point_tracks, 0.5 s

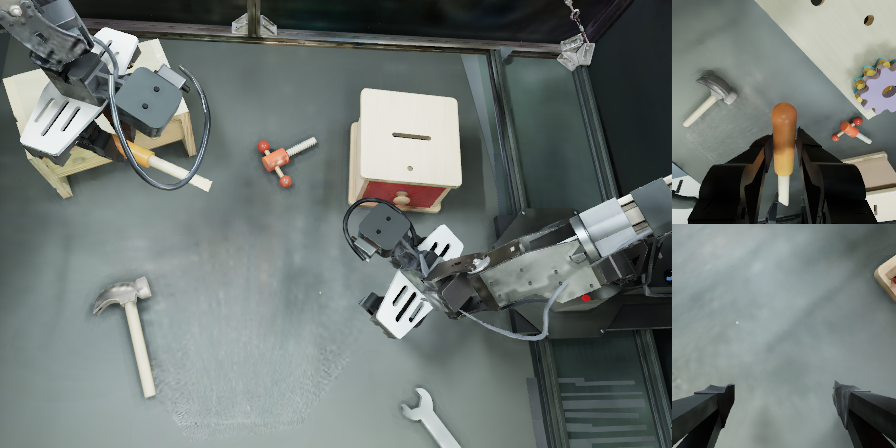R 63 83 748, -45 8 89, 60 -71 37, 67. L -250 -90 621, 6 44 90, 37 -85 39, 17. Camera 774, 14 -35 -93
0: (434.3, 285.1, 0.641)
1: (363.1, 307.7, 0.732)
2: (398.5, 260.6, 0.764)
10: (66.6, 74.4, 0.514)
11: (127.8, 133.4, 0.628)
12: (111.0, 158.7, 0.614)

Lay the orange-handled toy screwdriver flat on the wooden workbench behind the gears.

0: (434.2, 285.1, 0.641)
1: (363.0, 307.8, 0.732)
2: (398.4, 260.6, 0.764)
10: (5.0, 7.9, 0.526)
11: (71.8, 69.1, 0.643)
12: (73.9, 83.1, 0.637)
